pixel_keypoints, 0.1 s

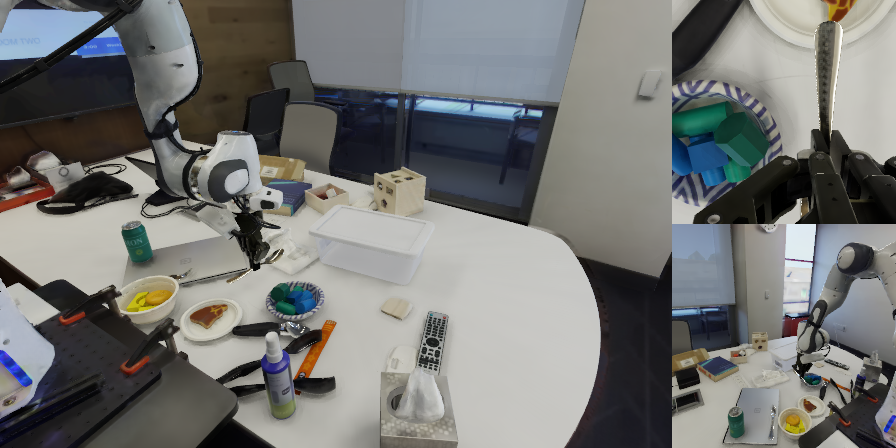R -211 106 970, 2 88 47, -68 -33 65, 10. Camera 659, -3 -88 -48

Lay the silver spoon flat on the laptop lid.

R399497508408559511403555506
